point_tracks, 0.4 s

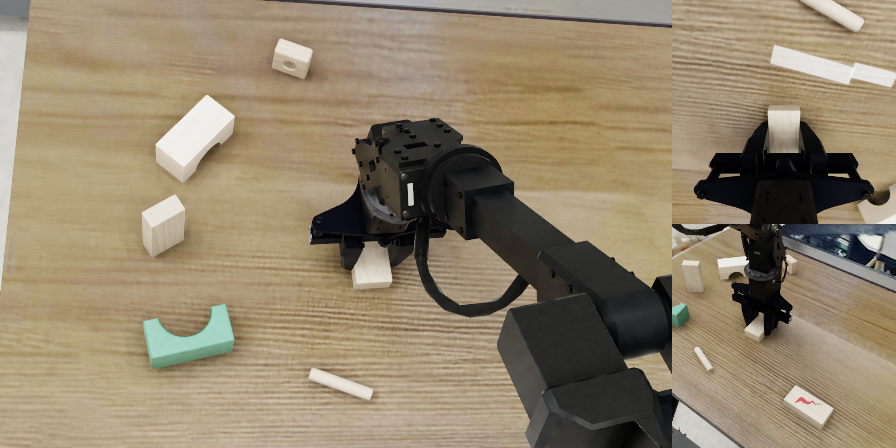R 26 19 796, -15 40 91, -98 5 -19, 27. Camera 738, 15 -40 -90
0: (402.9, 179.9, 0.687)
1: (400.1, 247.1, 0.800)
2: (339.3, 250.5, 0.792)

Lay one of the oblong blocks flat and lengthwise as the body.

0: (402.2, 180.4, 0.689)
1: (408.3, 247.8, 0.803)
2: (331.2, 252.1, 0.792)
